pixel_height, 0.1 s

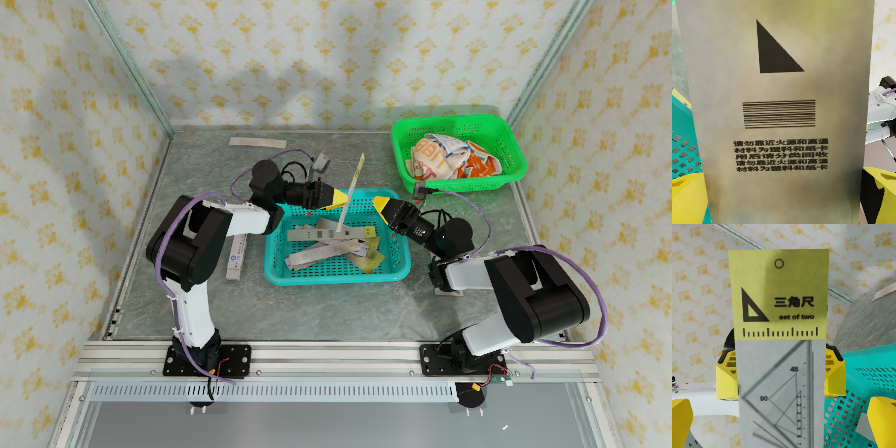R 101 643 422, -83 -17 54, 13 87 48, 93. L 21 647 436, 99 -4 -16, -12 -86 -49, 73. Camera 855, 0 87 50, 100 0 0

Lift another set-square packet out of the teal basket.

R370198217501500500499 L344199208500500500494
